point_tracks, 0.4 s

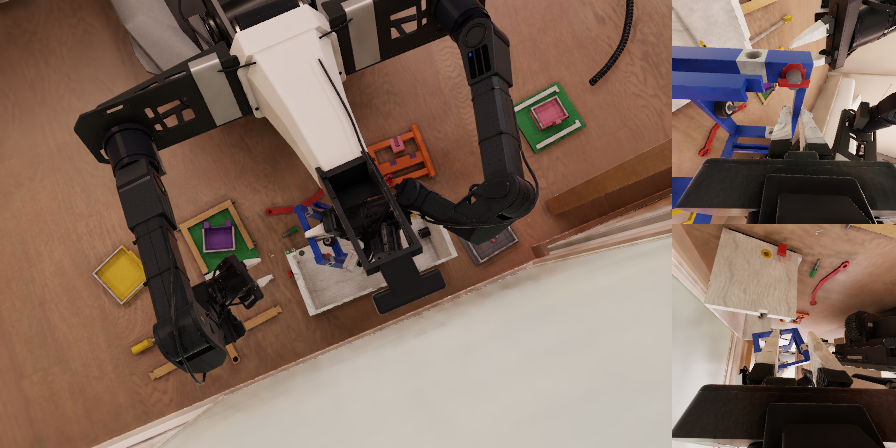R -158 97 1267, 53 -25 81, -60 -79 15, 33. L -52 21 1234, -85 28 44, -49 -15 -86, 8. Camera 1494, 0 -15 -99
0: (223.5, 288.7, 1.170)
1: (269.2, 279.4, 1.263)
2: (254.6, 259.5, 1.271)
10: (361.3, 217.3, 1.181)
11: (307.4, 232.9, 1.222)
12: (314.5, 234.8, 1.246)

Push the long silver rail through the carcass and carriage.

0: (203.5, 300.0, 1.187)
1: (247.8, 292.4, 1.285)
2: (234.1, 272.2, 1.292)
10: (364.6, 217.6, 1.183)
11: (314.1, 230.7, 1.240)
12: (319.9, 232.8, 1.256)
